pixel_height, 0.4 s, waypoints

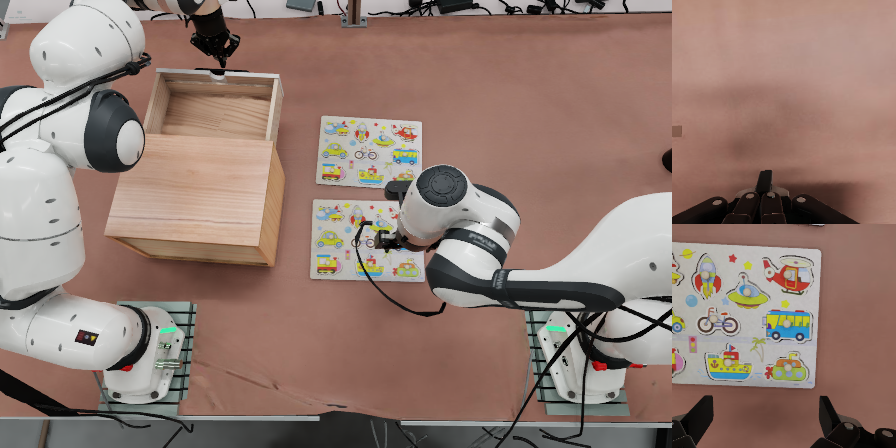R 142 886 233, 0 100 0, 100 0 -1, 88. L -327 896 763, -2 99 -10, 100 1 -8, 1. Camera 1041, -2 95 31, 100 2 0

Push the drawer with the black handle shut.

R407249156500500500501 L227059152502500499499
